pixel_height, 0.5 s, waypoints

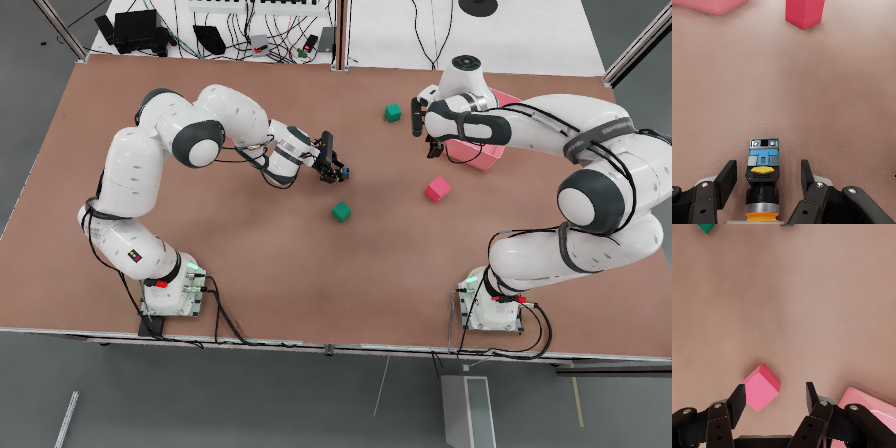R 332 977 694, 0 100 0, 2 0 100, 62. L 43 1172 714, 72 69 -4, -4 -2 -100, 62. Camera 1199, 2 92 39, 100 -2 0

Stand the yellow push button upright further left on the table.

R429148222500500500500 L342173022502499503460
